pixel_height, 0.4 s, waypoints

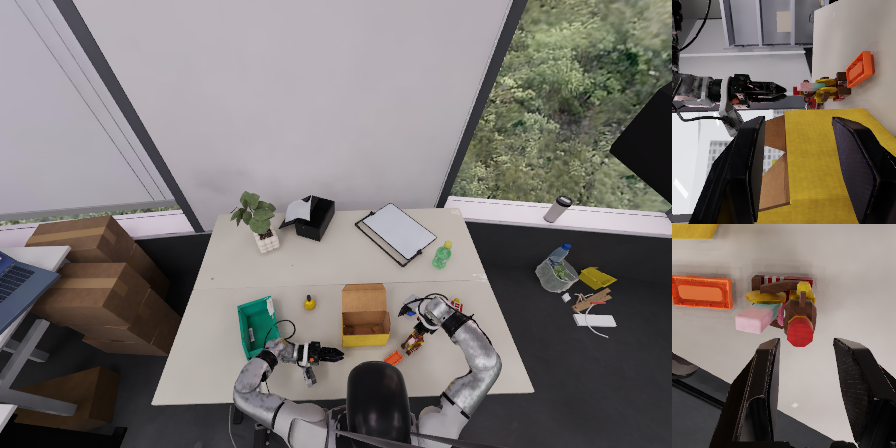R 270 918 335, -4 100 4, 78 0 62, 30. L 5 928 259, 100 2 -3, -2 100 -1, 38. Camera 1039, -1 76 65, 100 1 0

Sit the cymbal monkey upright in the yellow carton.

R421334095500501501499 L340356112500500500499
